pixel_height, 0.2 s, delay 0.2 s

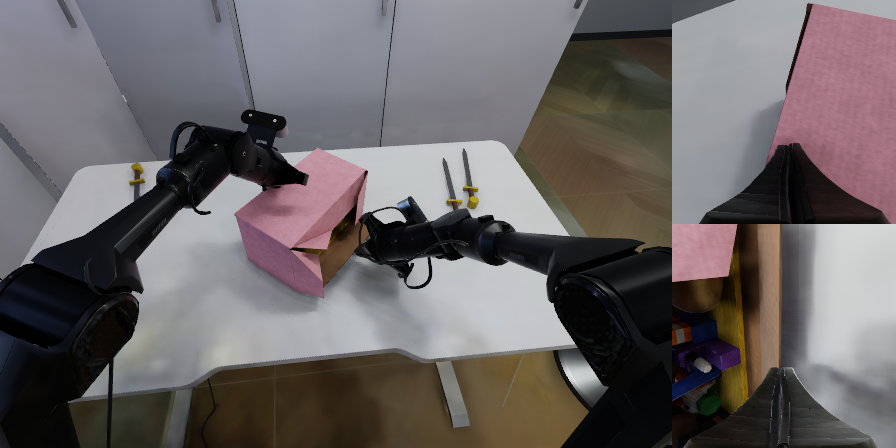R 52 562 418, -57 72 40, 59 70 -41, 0. L -102 450 513, 23 76 61, 94 0 -35, 0. Camera 607, 0 76 65, 100 0 0

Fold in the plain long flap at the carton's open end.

R371254021501501501500 L283176158500500500500
